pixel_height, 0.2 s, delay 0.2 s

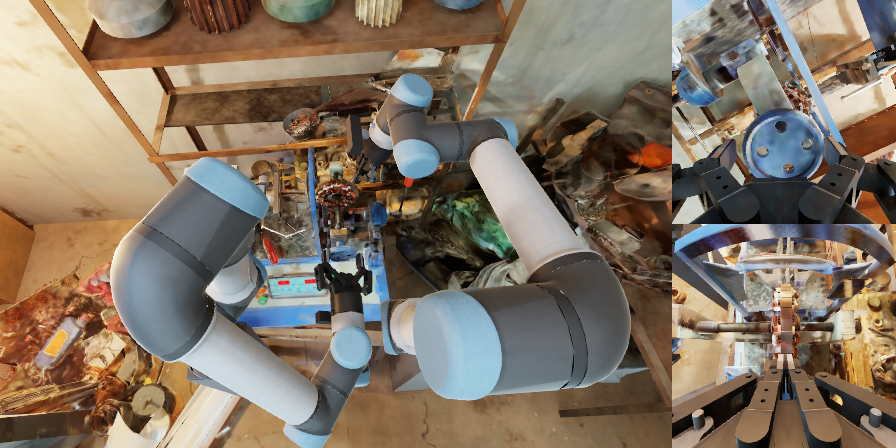R 44 782 558, -34 94 -3, -5 1 100, 1. L 5 857 380, -6 0 100, -88 -46 -5, 85. Camera 1027, -1 88 48, 100 1 0

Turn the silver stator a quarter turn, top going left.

R358175255501500500499 L345254170500500500501
